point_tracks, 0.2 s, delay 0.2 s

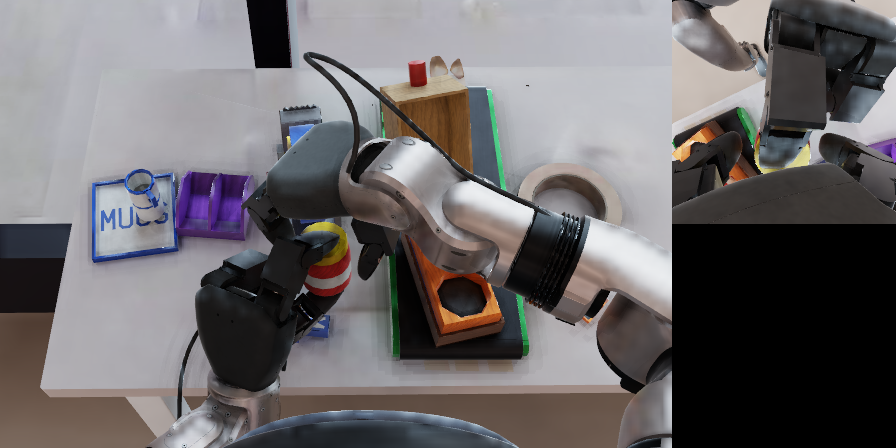R -12 23 635, 3 67 74, -91 -29 30, 62, tips -14 38 129, -16 111 126, -47 34 57. L -5 34 638, 80 -47 38, -4 -67 -74, 51, tips 29 47 121, 32 107 127, 51 33 44. Camera 694, 0 -51 -86
0: (315.5, 146.0, 0.546)
1: (367.2, 266.6, 0.623)
2: (279.1, 237.1, 0.648)
3: (-0.014, 0.038, 0.129)
4: (-0.016, 0.111, 0.126)
5: (-0.047, 0.034, 0.057)
10: (208.3, 339.5, 0.592)
11: (327.7, 236.9, 0.611)
12: (331.9, 289.8, 0.664)
13: (0.029, 0.047, 0.121)
14: (0.032, 0.107, 0.127)
15: (0.051, 0.033, 0.044)

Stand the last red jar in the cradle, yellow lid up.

0: (315.0, 146.3, 0.546)
1: (343.7, 259.1, 0.629)
2: (300.3, 244.5, 0.641)
3: (-0.014, 0.045, 0.129)
4: (-0.015, 0.107, 0.126)
10: (208.3, 339.5, 0.592)
11: (329.1, 254.5, 0.628)
12: (330.6, 274.0, 0.647)
14: (0.032, 0.108, 0.127)
